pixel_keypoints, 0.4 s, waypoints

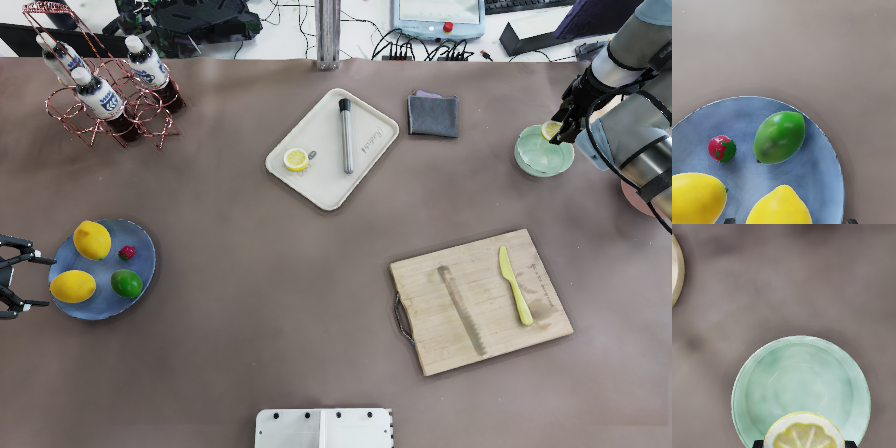R 487 -208 816, -1 35 94, -26 90 -34, 56. L -543 111 698, 45 27 85, 8 94 -34, 75. Camera 816, 1 -35 -94

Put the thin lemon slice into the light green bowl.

R730355625702389599700407617 L138572500210628499219549501
